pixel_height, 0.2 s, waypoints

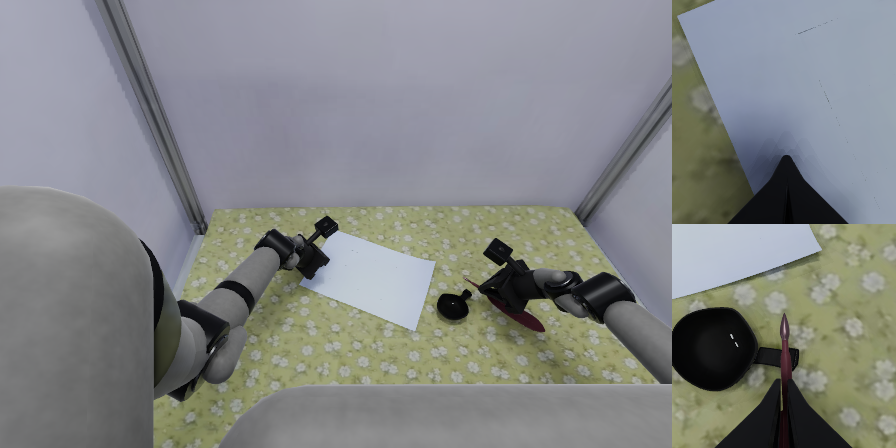R 341 638 419, -46 79 42, 66 -2 75, 4. L -33 687 526, 43 82 37, 65 0 -76, 0. Base. Camera 700, 1 72 70, 100 -1 0

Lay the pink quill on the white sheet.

R484290061500500500497 L321264013500500500500 B500500500
